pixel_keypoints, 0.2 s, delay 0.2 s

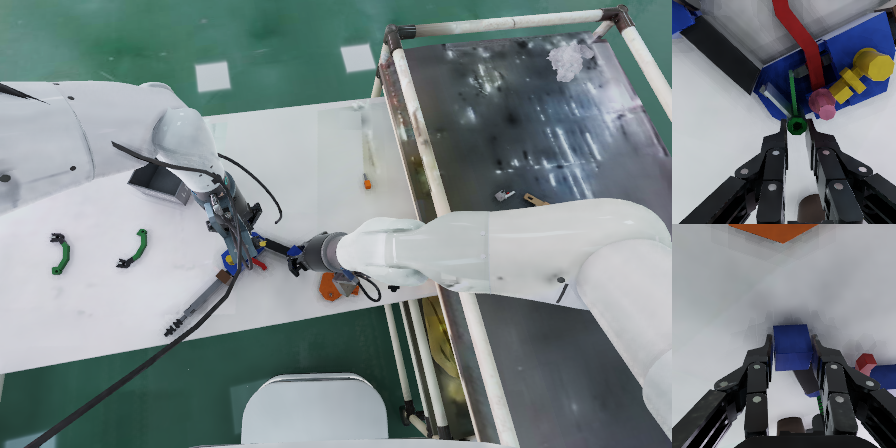R -98 74 803, -43 9 90, -62 69 -37, 30. L -219 17 786, -5 32 95, -92 36 -17, 15. Camera 809, 5 -32 -95

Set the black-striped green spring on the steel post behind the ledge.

R479544500466536498454554502 L398487508406515508414510505
